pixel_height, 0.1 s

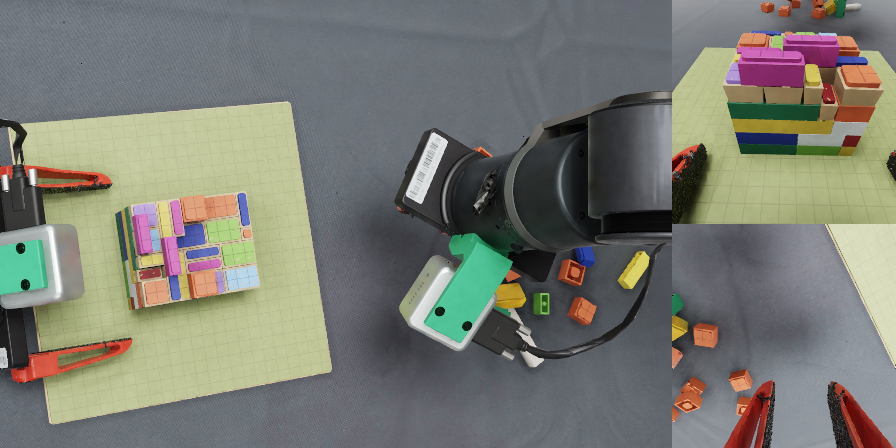R 339 627 99, 0 100 5, -91 -2 41, 30. L 130 695 60, 93 34 15, 16 0 -99, 98. Camera 704, 39 91 12, 92 -39 0

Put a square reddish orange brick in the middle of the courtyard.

R524218072511461495501 L093269003500499501500
